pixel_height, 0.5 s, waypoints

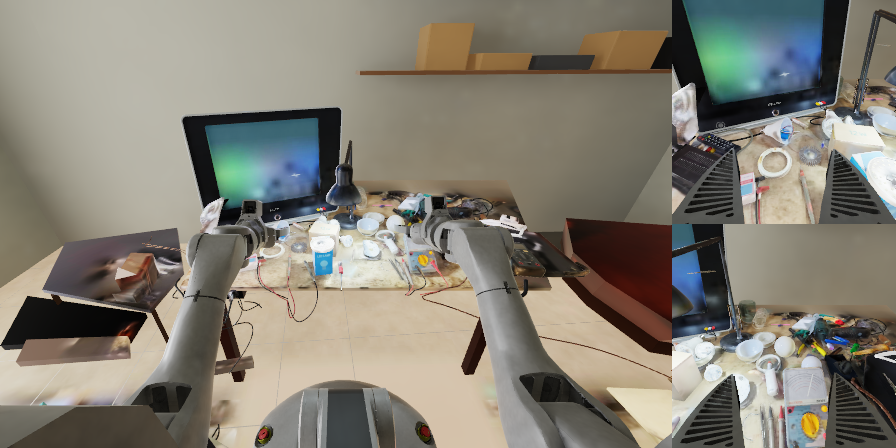R 256 452 754, 0 45 89, 100 -1 0, 119. L -223 456 749, -3 44 90, 100 2 2, 119. Base. Camera 642, 0 50 86, 100 0 0

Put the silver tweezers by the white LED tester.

R416227190500500500499 L268230186500500500499 B524492502
